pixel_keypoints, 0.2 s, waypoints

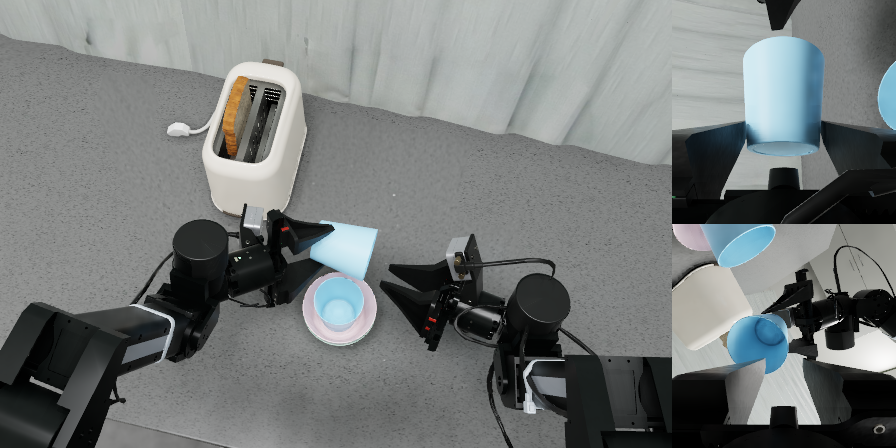R 75 73 818, -91 -35 21, -37 50 -78, 37. L -17 30 855, 87 -27 42, -12 69 71, 60. Camera 991, 2 -41 -91

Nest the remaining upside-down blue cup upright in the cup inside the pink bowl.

R642635497562565498548605494 L408571499487546482490517515
